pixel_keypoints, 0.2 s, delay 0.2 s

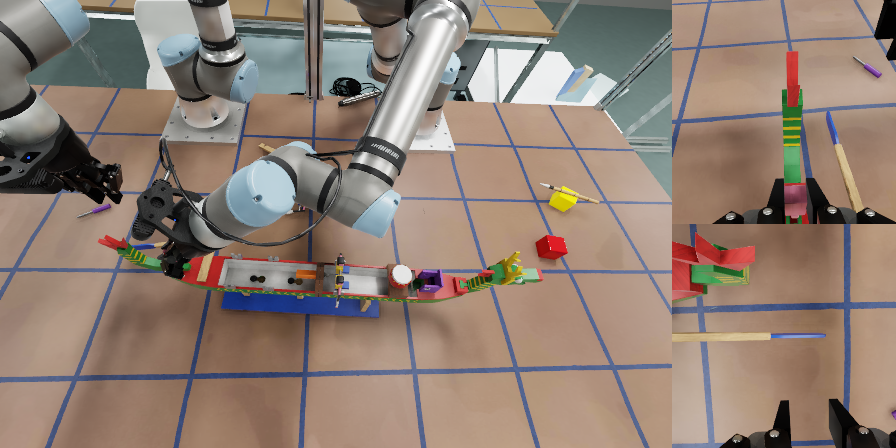R -453 -53 559, -7 50 86, -100 -1 -7, 28. L -320 56 534, -75 31 58, 4 -86 51, 16. Camera 706, 6 -50 -86

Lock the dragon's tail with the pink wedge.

R227396500285460499263460500 L363518511336538502332553517
